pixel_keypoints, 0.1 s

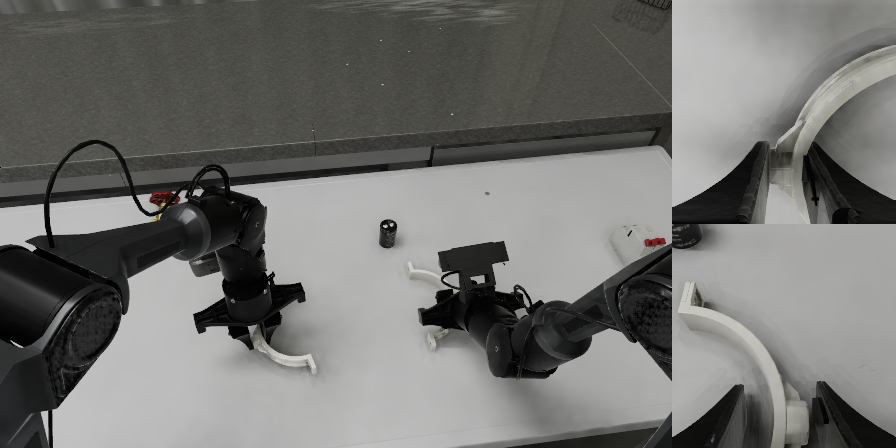R 179 109 815, -10 -9 99, 98 -16 9, 32. L -111 158 760, 2 70 72, 94 -26 23, 17. Camera 709, -1 -65 -76

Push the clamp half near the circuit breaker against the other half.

R647633499602605499632598499 L410588500432662499411672501
